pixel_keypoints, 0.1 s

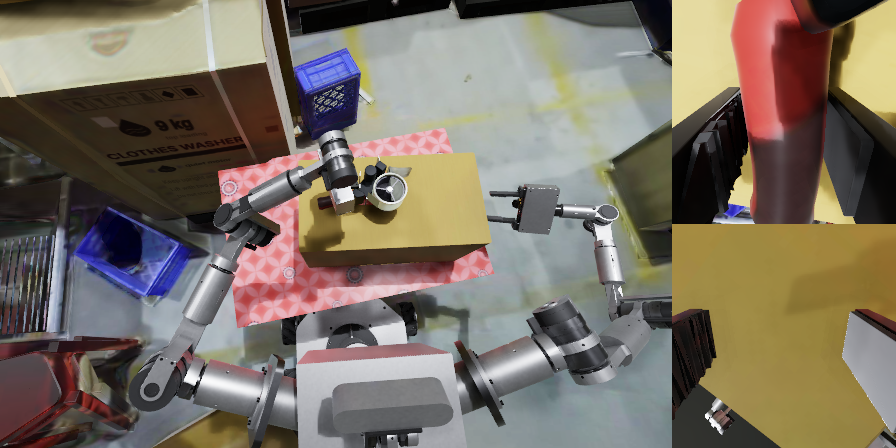R 489 -55 976, -95 -9 30, 4 92 39, 72. L 4 -68 855, 4 28 96, 31 91 -27, 36. Camera 1116, 0 -28 -96

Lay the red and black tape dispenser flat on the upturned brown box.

R699478500658451498653496502 L500438505503469510500459498
